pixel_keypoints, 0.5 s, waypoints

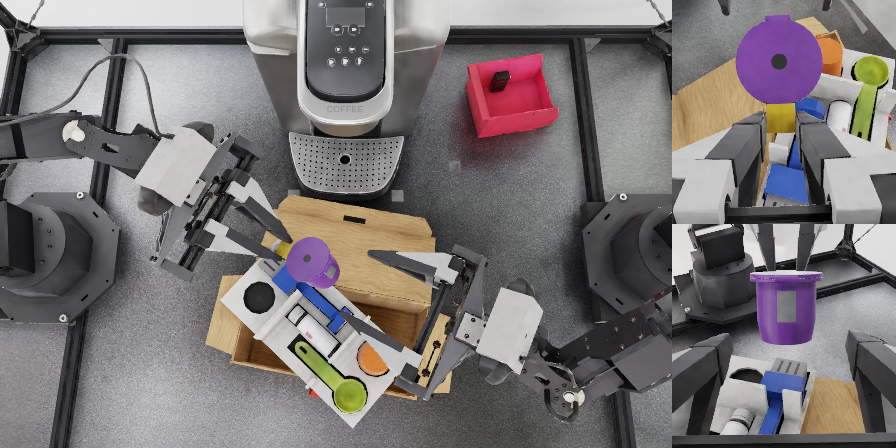R 30 65 539, -89 -39 22, 43 -87 23, 64. L -62 23 551, 79 50 35, -44 87 -24, 16. Camera 815, -2 -27 -96

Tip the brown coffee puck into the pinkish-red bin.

R602644518479629517514519518 L341443500437545503446519497
